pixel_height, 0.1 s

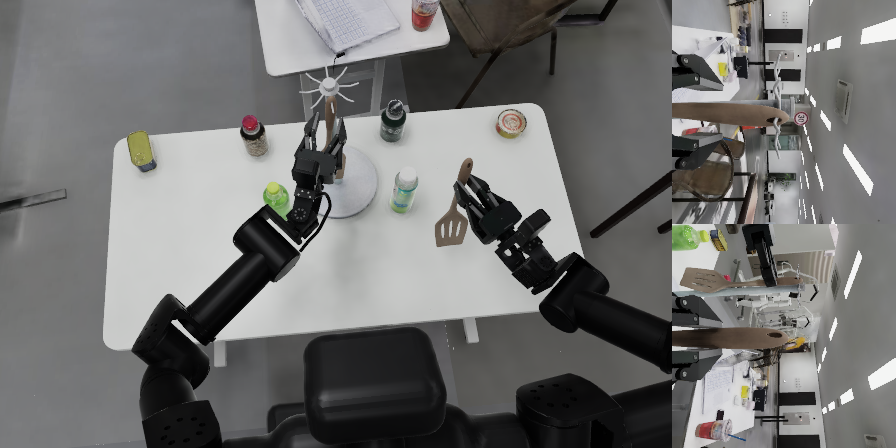R 250 966 446, -57 -5 82, 82 3 57, 21. L -27 930 572, 24 -13 96, 97 1 -24, 42. Camera 1269, -1 94 35, 100 1 0

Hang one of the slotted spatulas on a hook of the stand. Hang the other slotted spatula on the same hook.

R466185302500500500479 L330123337500501500506
